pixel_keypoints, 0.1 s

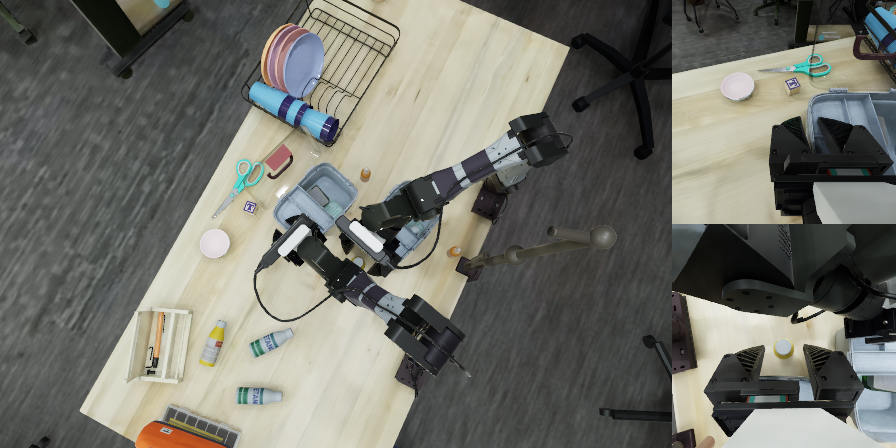R 56 93 1133, -46 65 61, -75 -65 13, 66. L -135 7 1171, -62 -48 62, 69 -71 13, 30. Camera 1244, -1 -19 -98

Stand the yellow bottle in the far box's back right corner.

R548510500535572500511540500 L475540500454496500442513501
